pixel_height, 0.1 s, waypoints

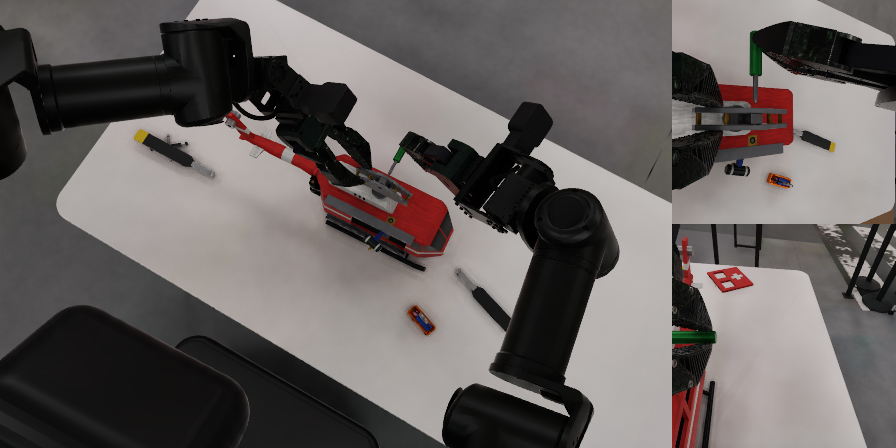R 116 974 392, -47 69 55, 63 70 -33, 12. L 43 990 352, 60 74 -32, -48 1 -88, 20. Camera 1179, 0 97 26, 100 0 0

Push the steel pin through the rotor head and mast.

R405149206500500500488 L362174189500501501480
